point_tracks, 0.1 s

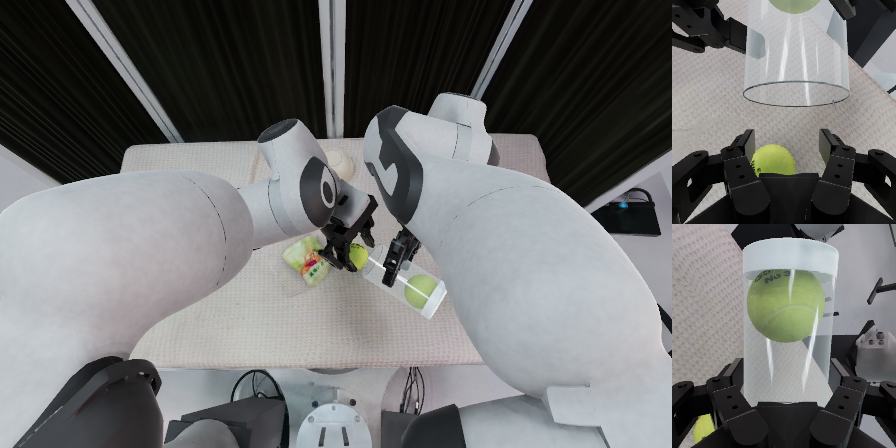R 118 93 698, -23 86 45, -52 28 -81, 72. L 50 63 758, 42 62 66, -58 74 -33, 57. Camera 858, 1 -38 -92
0: (417.5, 217.8, 0.644)
1: (405.7, 263.2, 0.735)
2: (387.6, 281.7, 0.661)
10: (335.7, 217.7, 0.679)
11: (349.5, 268.5, 0.745)
12: (370.1, 240.0, 0.771)

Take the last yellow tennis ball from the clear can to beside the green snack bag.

0: (412.6, 213.1, 0.648)
1: (403.9, 265.6, 0.716)
2: (392.0, 275.0, 0.676)
10: (334.7, 218.0, 0.672)
11: (350.1, 269.5, 0.736)
12: (371.2, 240.4, 0.761)
